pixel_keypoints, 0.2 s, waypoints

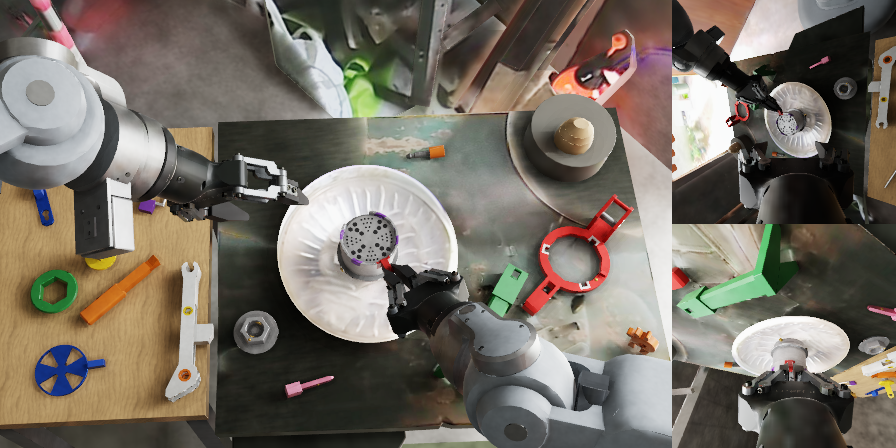R 64 56 960, -33 -29 90, -88 44 -18, 8. L -64 -15 837, 54 21 81, -84 19 51, 76. Camera 959, 0 -44 -90

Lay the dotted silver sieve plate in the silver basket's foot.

R597632505561568504547579505 L359435500403492499474465502
